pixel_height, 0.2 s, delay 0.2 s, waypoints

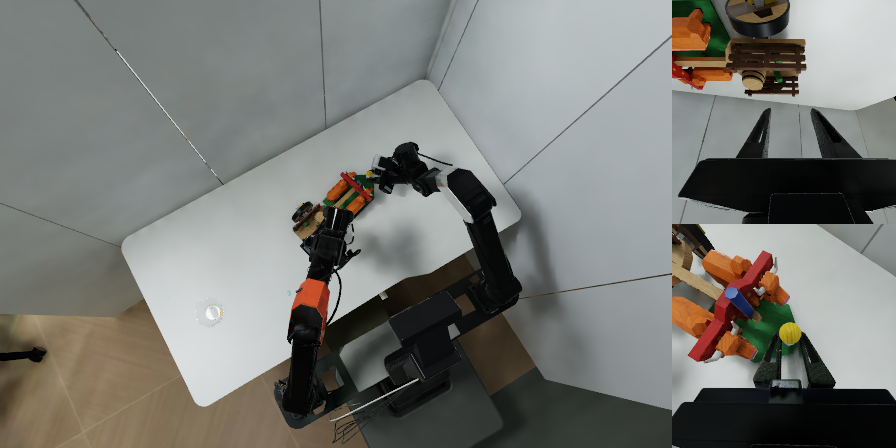R 108 1413 479, -75 64 19, 25 1 97, 18. L -70 1283 263, -35 87 35, -70 1 -71, 49. Camera 1462, 0 98 22, 100 0 0

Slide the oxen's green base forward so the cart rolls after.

R376170049501503500482 L312234178499500500501
